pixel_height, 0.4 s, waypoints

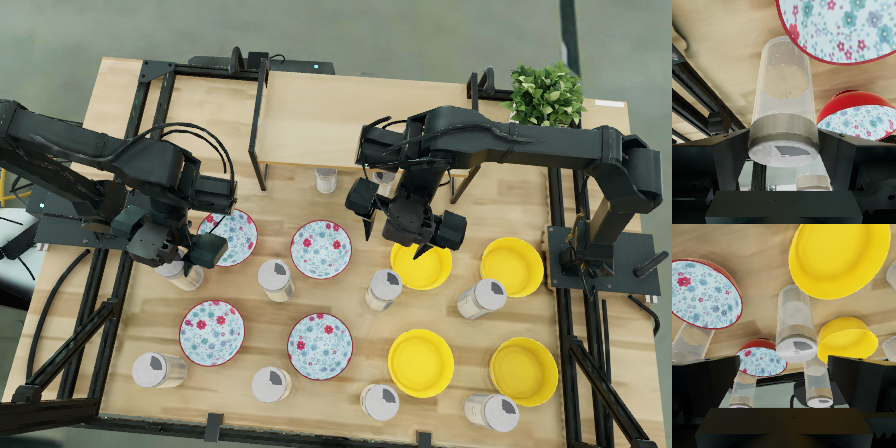R 107 748 221, -20 87 -46, 92 1 -38, 80. L -279 819 200, -18 84 -52, 94 -1 -33, 56. Camera 926, 2 95 32, 100 -2 0

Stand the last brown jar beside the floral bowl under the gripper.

R393244177500499500501 L172266105500501500460
